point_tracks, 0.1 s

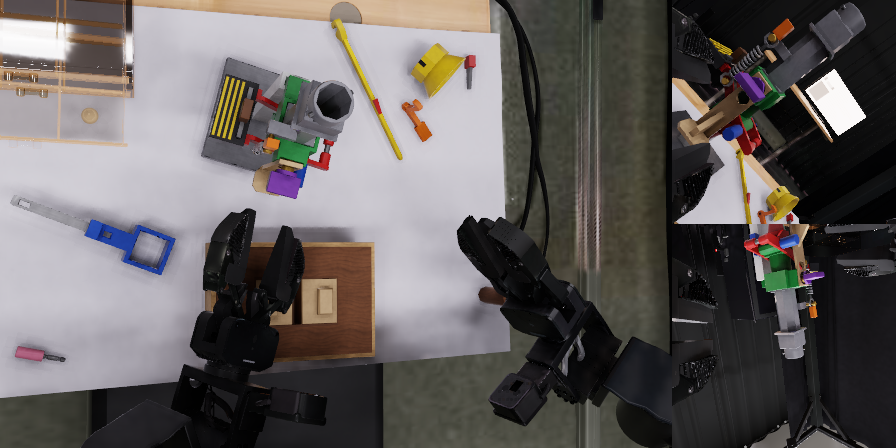R 162 5 694, -62 -69 -37, 49 3 -87, 16. L -77 -1 711, 25 -95 20, 56 30 77, 55. Camera 876, 30 -4 -95
0: (535.8, 298.3, 0.738)
1: (470.7, 227.9, 0.709)
2: (492.8, 229.2, 0.678)
10: (239.6, 326.8, 0.687)
11: (288.8, 232.8, 0.740)
12: (246.7, 212.8, 0.682)

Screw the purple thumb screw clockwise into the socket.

0: (535.8, 298.4, 0.738)
1: (470.7, 227.9, 0.709)
2: (492.9, 229.2, 0.678)
10: (236.1, 329.3, 0.682)
11: (285.2, 234.2, 0.734)
12: (250.9, 215.6, 0.670)
